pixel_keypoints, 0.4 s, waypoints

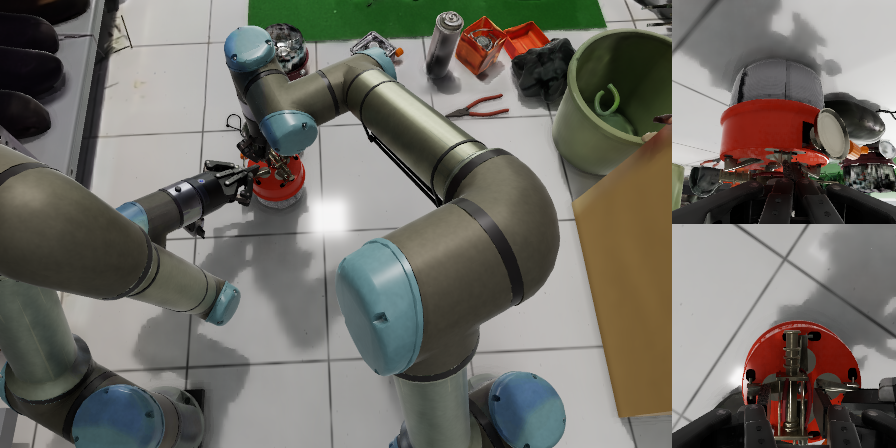R -125 -143 1035, 1 39 92, -81 55 -22, 37. L -171 -109 1031, 56 -40 73, -77 -59 27, 1. Camera 1024, -1 -39 -92

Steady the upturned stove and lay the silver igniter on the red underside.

R439316436460359445432386442 L373451497406409503427433493
